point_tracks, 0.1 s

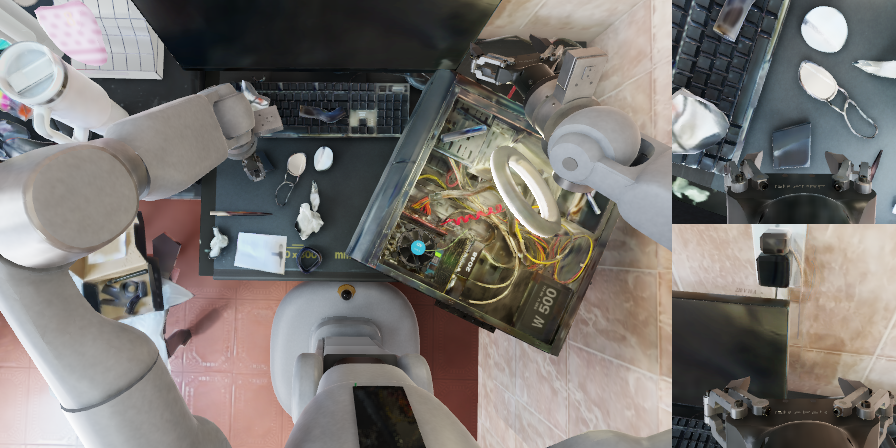R 285 -321 685, -12 -76 63, 99 -14 2, 102. L -188 -150 930, -2 6 100, 32 94 -5, 76. Camera 971, 2 -5 -100
0: (530.0, 75.4, 0.609)
1: (465.6, 43.6, 0.684)
2: (534.6, 34.4, 0.686)
10: (245.3, 147.2, 0.810)
11: (262.4, 179.4, 0.928)
12: (249.6, 141.0, 0.933)

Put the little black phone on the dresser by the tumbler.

10: (245.8, 148.9, 0.822)
11: (263.2, 180.5, 0.939)
12: (249.6, 142.2, 0.944)
